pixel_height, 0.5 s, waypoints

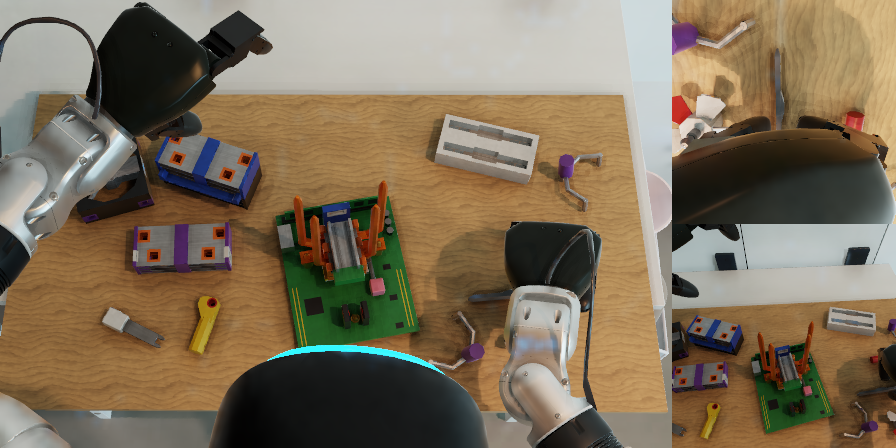R 192 832 276, 0 100 1, -8 -1 100, 20, tips -30 71 134, -28 98 126, -56 40 57. L -96 634 390, 43 82 38, 65 -57 51, 79, tips 11 38 133, 9 130 136, 43 42 57. Camera 859, -1 92 38, 100 1 0

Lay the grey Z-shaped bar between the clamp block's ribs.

R528288015500501500488t500503499i501498499 L230088225500500500504t500500500i500499500
